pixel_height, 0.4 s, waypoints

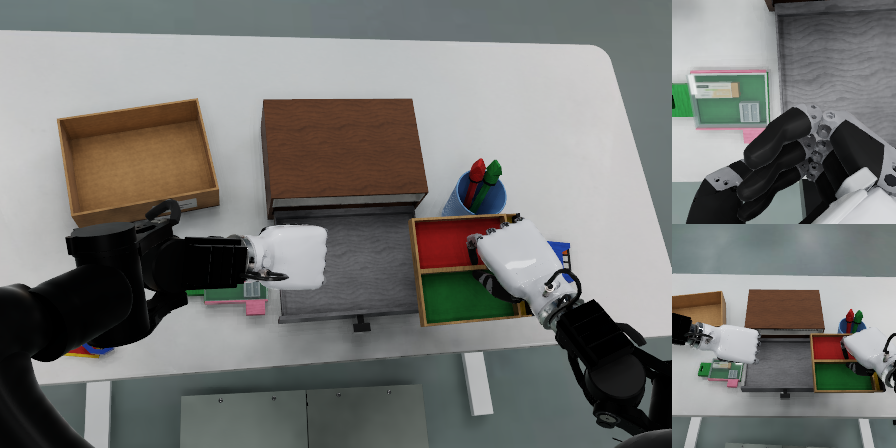R 326 777 242, -42 90 10, -27 -23 94, 5, tips -44 128 181, -48 159 201, -49 123 148, -68 130 138, -87 137 128. L 66 810 228, -1 100 -1, 100 1 6, 0, tips 37 122 188, 39 159 197, 43 125 148, 65 130 140, 85 134 133. Camera 911, 15 92 35, 99 -17 0

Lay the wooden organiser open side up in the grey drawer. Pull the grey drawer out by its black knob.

R408255128497497507495t500499500i500501500 L289274103501500499500t500500500i500500500
